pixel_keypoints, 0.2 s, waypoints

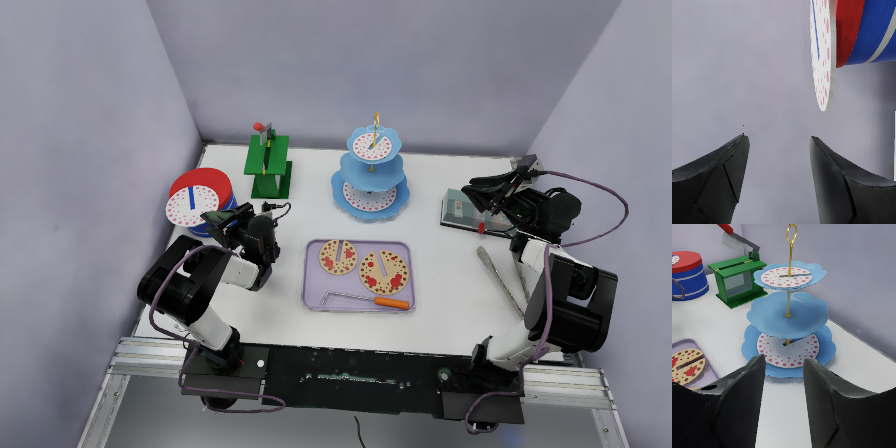R 327 -95 854, -75 -61 26, 66 -61 44, 31. L -321 -7 901, -75 -54 39, -6 65 76, 50. Camera 921, 1 -56 -83

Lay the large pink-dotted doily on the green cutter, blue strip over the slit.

R677486500628451498640432502 L406539515381507513373487514
